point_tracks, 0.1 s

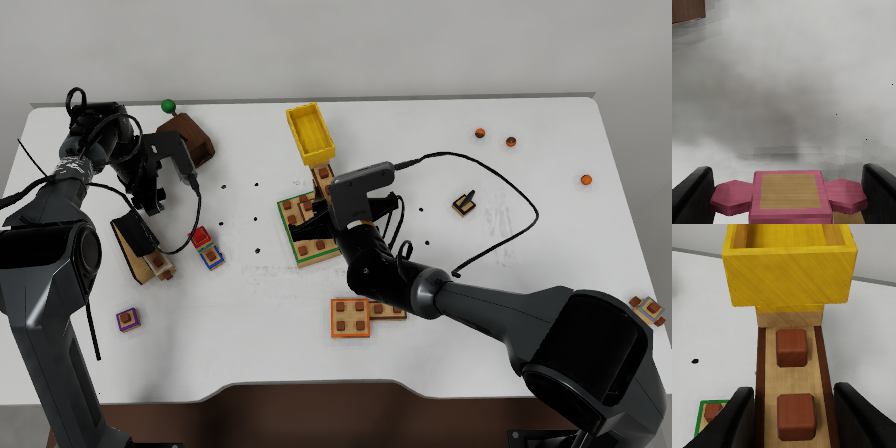R -9 -52 795, -29 -57 77, 94 -30 14, 31. L -339 -60 931, -2 40 92, 43 83 -35, 63. Camera 850, -1 -44 -90
0: (354.9, 235.6, 0.703)
1: (314.8, 195.7, 0.792)
2: (345.7, 186.2, 0.799)
10: (128.8, 157.7, 0.821)
11: (158.8, 210.0, 0.917)
12: (145.0, 173.5, 0.946)

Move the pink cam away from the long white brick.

0: (354.9, 235.6, 0.703)
1: (324.3, 192.8, 0.794)
2: (336.3, 189.1, 0.797)
10: (125.7, 154.4, 0.791)
11: (147.8, 189.0, 0.904)
12: (137.1, 169.4, 0.909)
